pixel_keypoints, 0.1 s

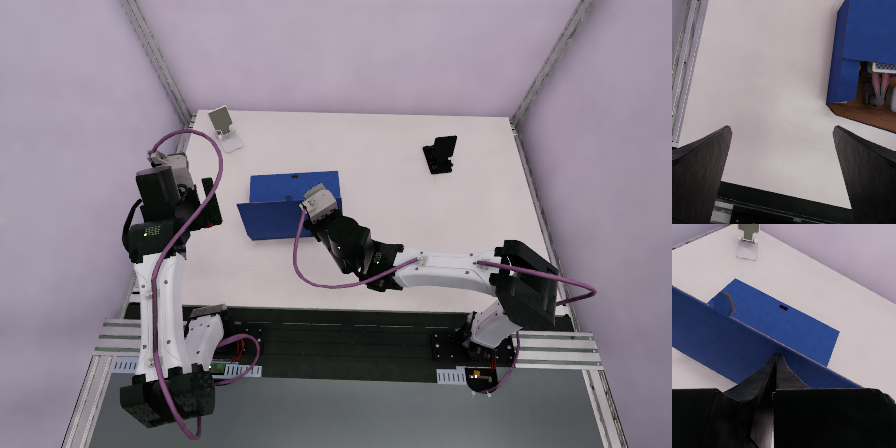R -50 -42 830, -49 -71 51, 84 -54 5, 0. L -320 -25 825, -15 -33 93, 98 -17 9, 83. Camera 930, 0 -49 -87

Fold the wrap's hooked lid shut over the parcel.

R503520503475465502482458502 L347509495384475495336486494
